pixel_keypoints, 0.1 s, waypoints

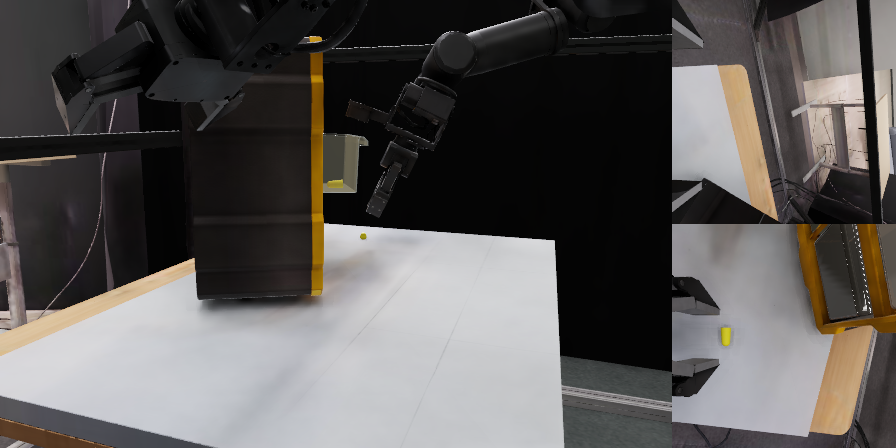R 74 -33 1039, -42 89 20, 8 -19 98, 42. L -170 -78 453, -66 47 59, 59 -16 79, 107. Camera 224, 0 -98 -19

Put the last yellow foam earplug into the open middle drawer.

R553409506529502504530492509
